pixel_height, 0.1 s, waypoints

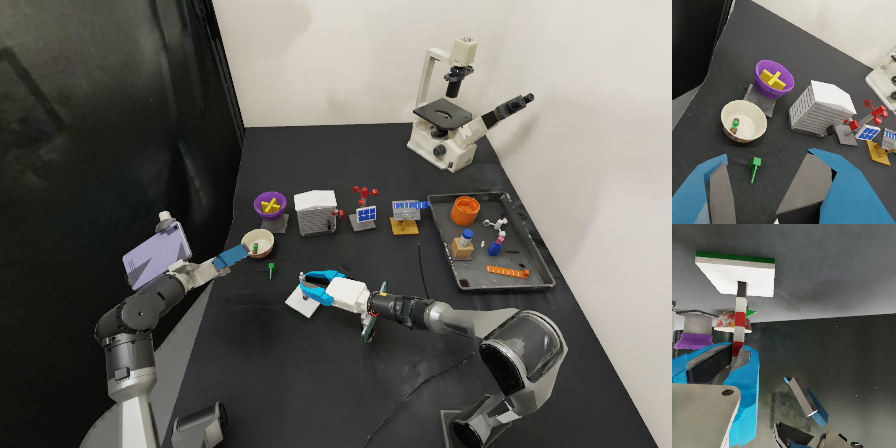R -92 743 441, -79 38 47, -51 -1 -86, 11. L -261 589 445, 17 47 86, 88 -46 8, 105. Camera 858, -1 75 66, 100 1 0

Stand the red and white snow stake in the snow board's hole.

R305283111499500500489 L227247268500500500501
